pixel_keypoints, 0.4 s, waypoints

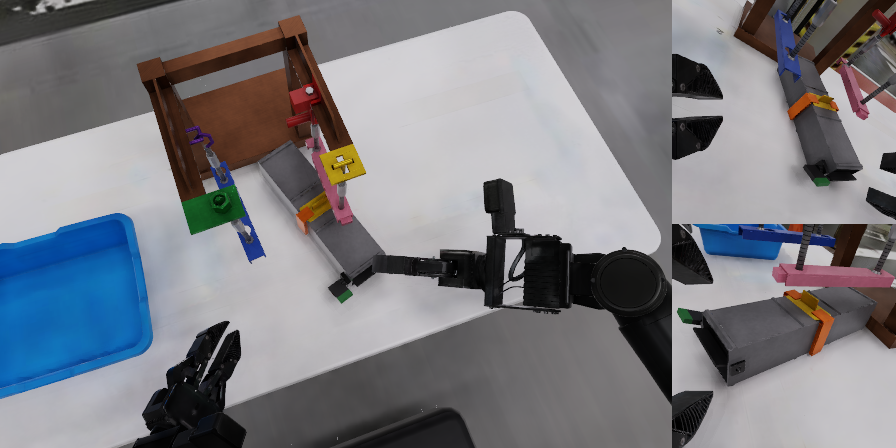R 82 67 773, -77 1 64, 63 13 76, 92. L -165 165 712, 22 -60 77, 63 69 35, 15. Camera 817, 0 -35 -94

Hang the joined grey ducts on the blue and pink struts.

R595572457512569503561538471 L247772394311689429286668441
